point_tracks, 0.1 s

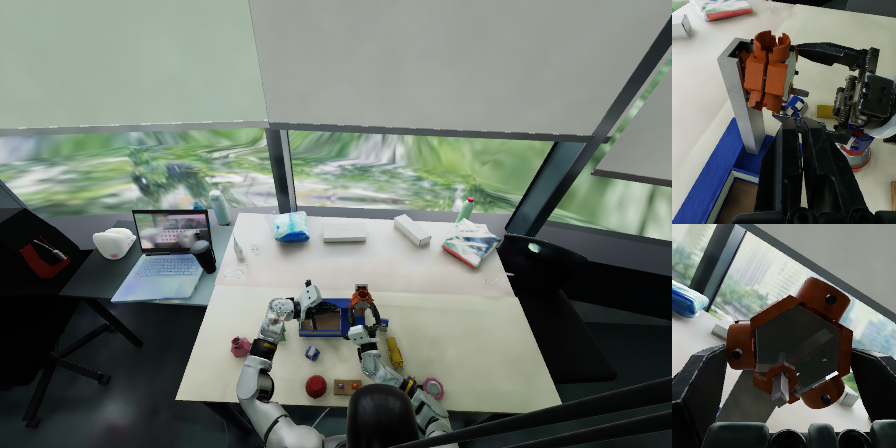R 81 263 943, -13 -85 51, 87 -35 -36, 67. L -5 247 889, 90 6 43, 27 69 -67, 0. Camera 1016, 0 -70 -71
0: (369.1, 348.7, 0.882)
1: (349.6, 311.4, 0.958)
2: (374.7, 304.5, 0.927)
10: (295.3, 310.2, 0.838)
11: (335.2, 310.8, 0.882)
12: (333.4, 304.9, 0.896)

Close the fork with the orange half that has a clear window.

0: (369.4, 347.4, 0.884)
1: (355.7, 308.8, 0.954)
2: (369.0, 305.1, 0.937)
10: (295.3, 310.2, 0.838)
11: (335.3, 310.8, 0.882)
12: (333.5, 304.9, 0.896)
